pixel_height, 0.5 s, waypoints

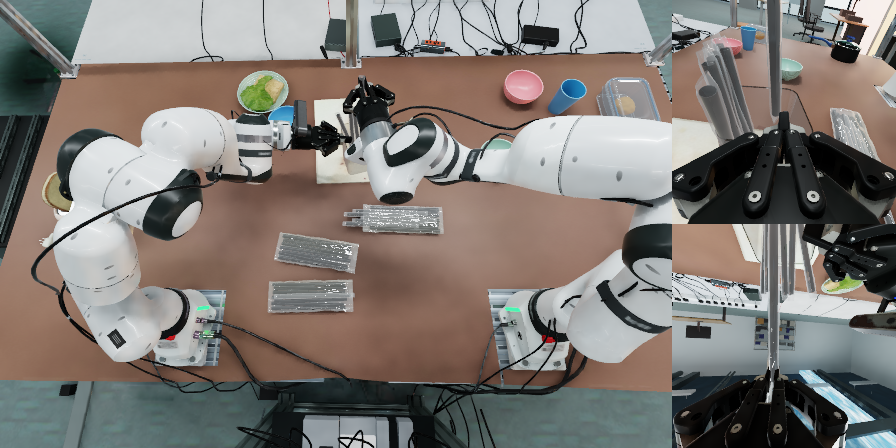R 47 668 599, -17 15 97, -98 3 -18, 9. L 10 861 557, 98 21 5, 8 -17 -98, 0. Camera 1051, -3 95 31, 100 3 0

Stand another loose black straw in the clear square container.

R358106291500500502491 L347143175498501502501
